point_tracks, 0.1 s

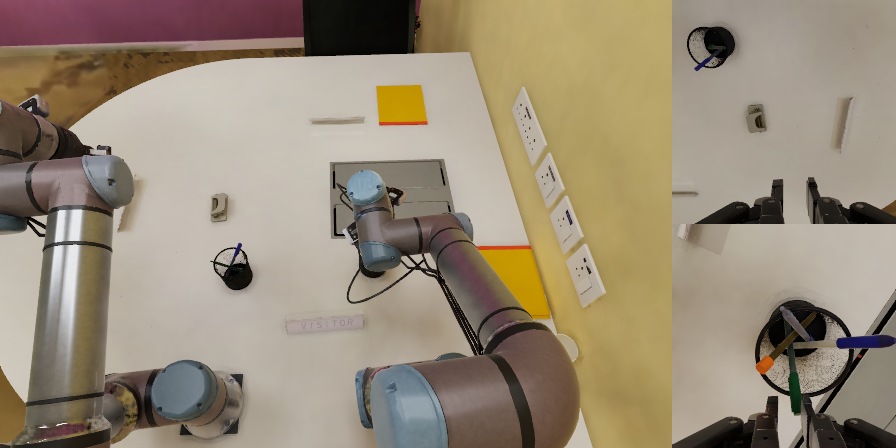R 142 46 1075, 28 39 88, -46 -75 47, 21. L -484 -125 827, 1 5 100, -100 2 1, 21. Camera 1080, -2 -53 -85
0: (381.4, 223.9, 0.969)
1: (393.4, 247.3, 1.065)
2: (385.4, 235.5, 1.084)
10: (59.4, 148.9, 0.708)
11: (90.1, 163.2, 0.828)
12: (110.0, 162.8, 0.827)

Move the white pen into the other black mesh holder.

0: (382.6, 215.8, 0.939)
1: (395.9, 240.1, 1.035)
2: (385.4, 229.5, 1.054)
10: (59.4, 148.8, 0.708)
11: (90.1, 163.1, 0.828)
12: (110.2, 162.7, 0.827)
